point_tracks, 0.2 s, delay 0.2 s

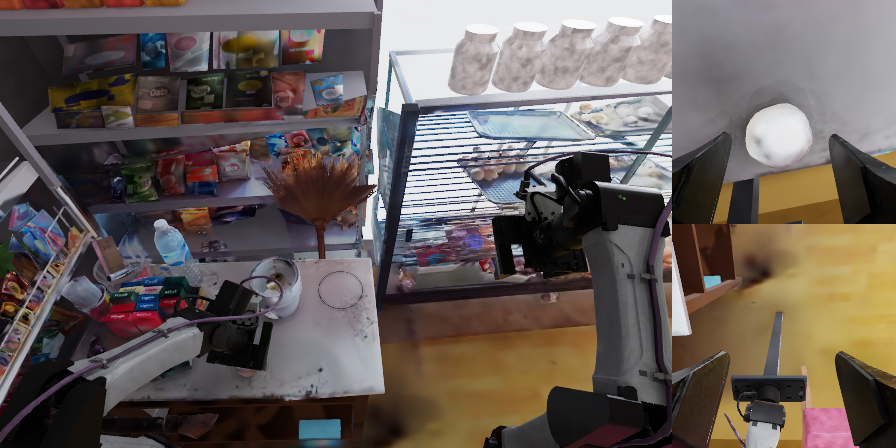R 347 89 636, 0 30 95, 100 -1 1, 87. L -207 323 798, 15 45 88, 98 6 -20, 81. Camera 825, -1 -70 -71
0: (563.2, 258.2, 0.522)
1: (493.6, 272.0, 0.636)
2: (550.9, 271.1, 0.637)
10: (224.6, 356.6, 0.693)
11: (267.4, 365.2, 0.788)
12: (227.5, 359.2, 0.809)

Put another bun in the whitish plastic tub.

0: (563.2, 258.2, 0.522)
1: (493.6, 272.0, 0.636)
2: (550.8, 271.1, 0.637)
10: (225.6, 356.6, 0.697)
11: (260.4, 362.7, 0.798)
12: (236.0, 359.2, 0.810)
